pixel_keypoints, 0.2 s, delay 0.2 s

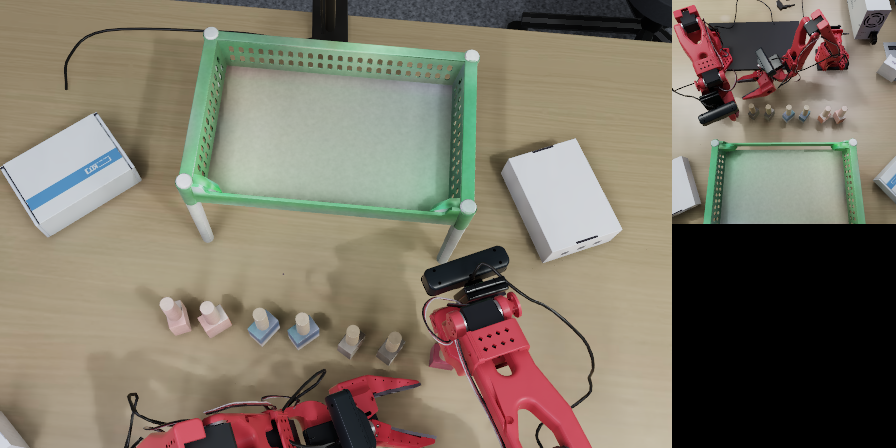R 124 133 779, -1 37 93, 31 89 -35, 41. L 87 194 779, 88 -18 43, -32 -91 28, 53. Camera 831, 2 -36 -93

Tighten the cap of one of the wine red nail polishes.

R631640504608669494615694512 L481812500566712501591814499
